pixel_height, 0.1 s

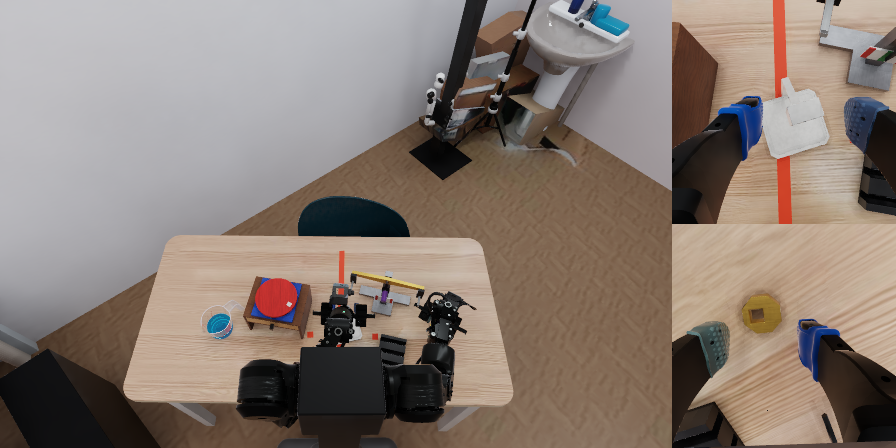R 303 1233 472, 10 98 14, 84 -1 -54, 47. L 13 1096 471, 5 77 64, 100 -1 -6, 55. Camera 1279, -1 82 57, 100 1 0

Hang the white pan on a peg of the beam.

R437324046500500500501 L346306183500500500499
